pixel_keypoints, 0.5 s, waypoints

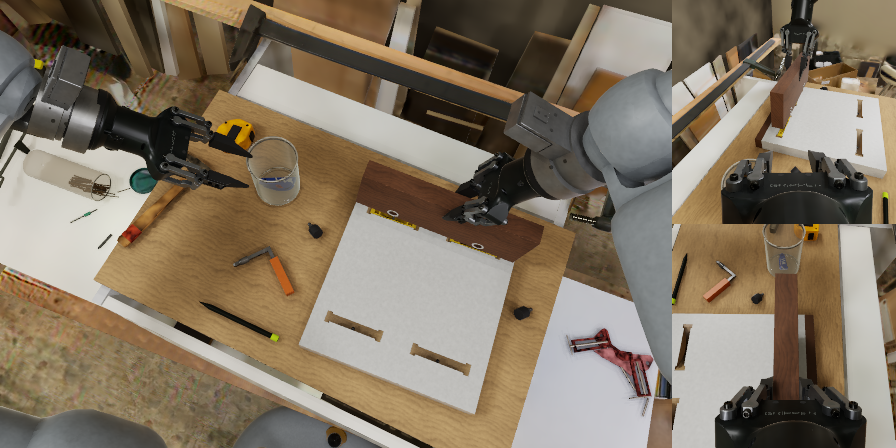R 162 -23 699, -39 20 90, 36 -86 35, 28. L -124 -74 661, 82 25 52, -5 93 -37, 43. Camera 1161, 0 -37 -93

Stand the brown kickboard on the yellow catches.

R665442524611488531615470516 L319374503405452502411385504
